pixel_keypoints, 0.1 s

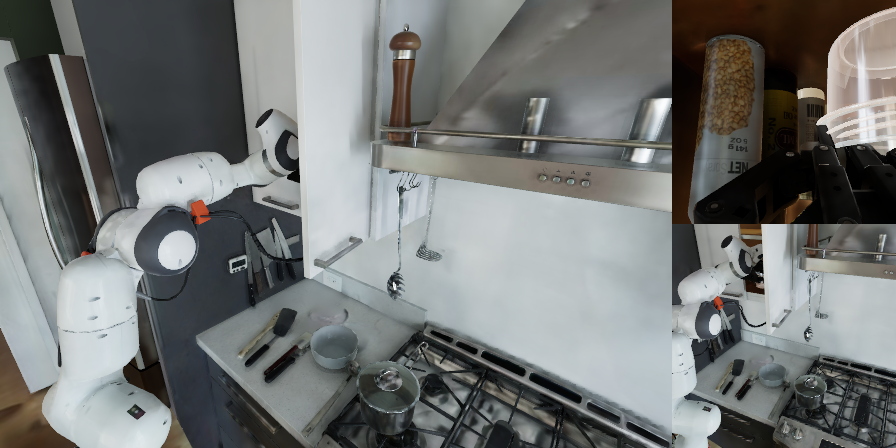R 32 -156 1074, 66 37 66, -59 -28 75, 7. Camera 889, 0 -93 -36

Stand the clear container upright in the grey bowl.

R473412461501439467498438460
